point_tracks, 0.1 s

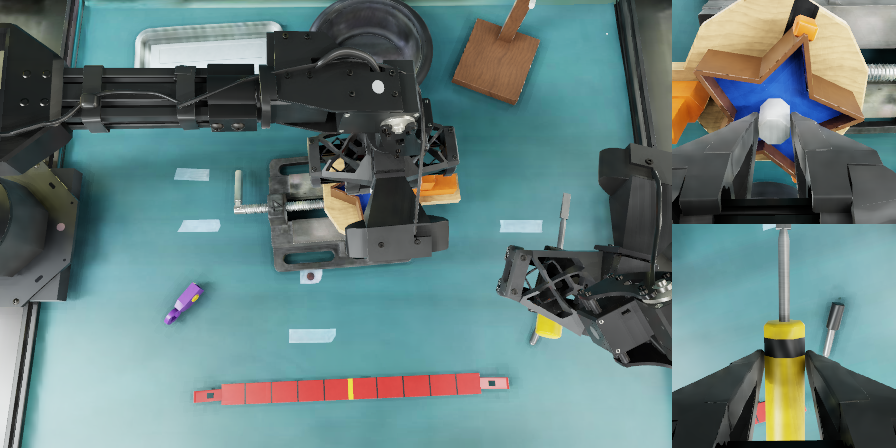R 225 58 493, 9 -1 100, 96 25 -9, 22. L 47 -50 586, 1 23 97, -100 8 -1, 18. Camera 674, -2 -23 -97
0: (614.9, 302.7, 0.374)
1: (537.9, 276.5, 0.495)
2: (579.3, 287.3, 0.492)
10: (384.0, 143.1, 0.469)
11: (359.2, 183.3, 0.586)
12: (390.8, 180.8, 0.586)

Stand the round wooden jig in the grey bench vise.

0: (614.9, 302.6, 0.374)
1: (548.7, 279.2, 0.494)
2: (568.5, 284.5, 0.493)
10: (382.8, 143.6, 0.470)
11: (352.6, 184.2, 0.586)
12: (396.0, 180.7, 0.587)
